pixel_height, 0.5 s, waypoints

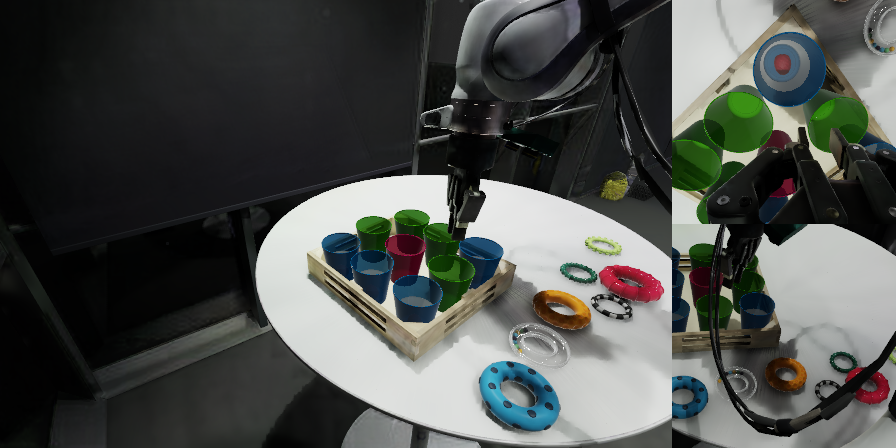R 204 310 519, -7 99 -13, -7 -14 -99, 27. Camera 448, -2 49 87, 100 4 0

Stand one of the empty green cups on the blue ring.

R449231135499493500501
